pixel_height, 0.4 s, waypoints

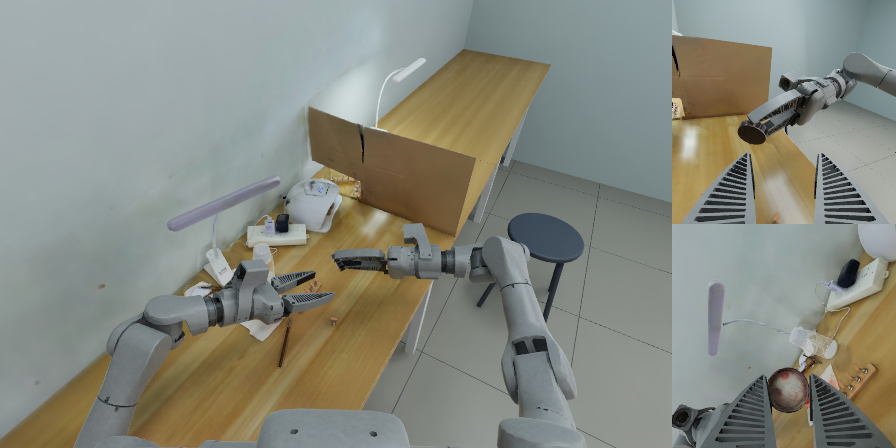R 30 711 706, -98 15 16, 20 91 37, 47. L -26 700 609, 81 28 51, 55 -9 -83, 74. Camera 878, 1 64 76, 100 -2 0

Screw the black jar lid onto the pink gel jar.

R370261180466517542490 L343265207508531506501
